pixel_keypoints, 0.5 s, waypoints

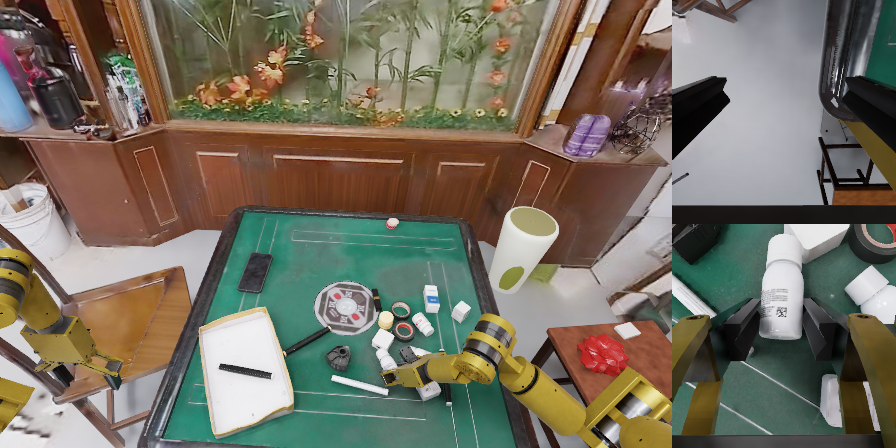R 143 374 1001, -25 35 90, 89 -29 35, 36. L -518 346 842, -5 75 66, 100 6 1, 91. Camera 975, 3 -74 -67

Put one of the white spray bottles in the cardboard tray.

R525721423499725430506719420 L239696500
